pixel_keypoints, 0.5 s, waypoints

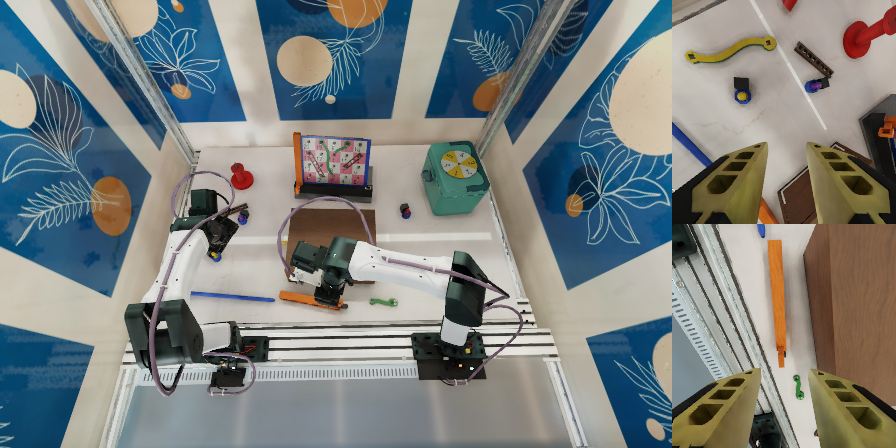R -17 176 861, -10 44 89, 25 -86 45, 45. L -326 35 945, -8 10 99, 52 -85 12, 37. Camera 973, -1 -50 -87

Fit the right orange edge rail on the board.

R487589560481628548486590553 L355530471381529475371561464
